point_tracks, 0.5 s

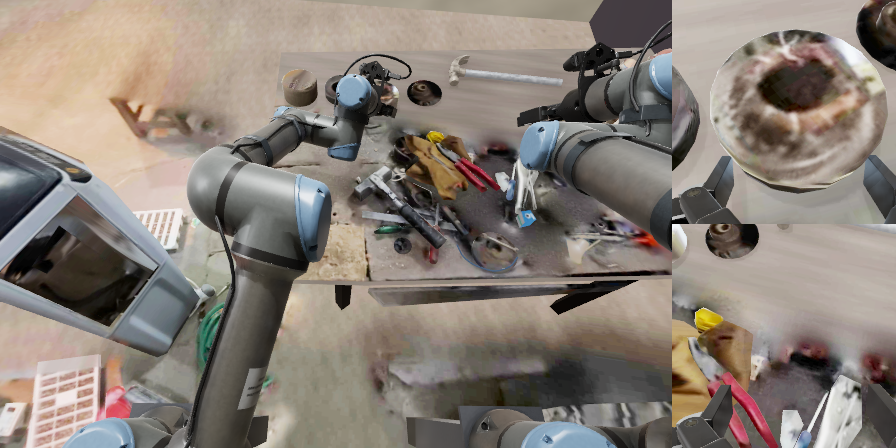R 459 -237 777, -10 -10 99, 99 -13 8, 88. L 120 -357 1056, 27 -19 94, 92 34 -19, 86. Camera 778, -1 -48 -88
0: (579.8, 107.7, 0.658)
1: (515.1, 122.7, 0.772)
2: (559.3, 117.7, 0.781)
10: (367.7, 103.6, 0.943)
11: (390.9, 113.8, 1.046)
12: (358.8, 104.4, 1.066)

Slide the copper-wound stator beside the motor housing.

0: (579.7, 107.8, 0.658)
1: (515.1, 122.7, 0.772)
2: (559.3, 117.7, 0.781)
10: (370.0, 96.2, 0.961)
11: (392.7, 105.7, 1.063)
12: (361.2, 96.8, 1.084)
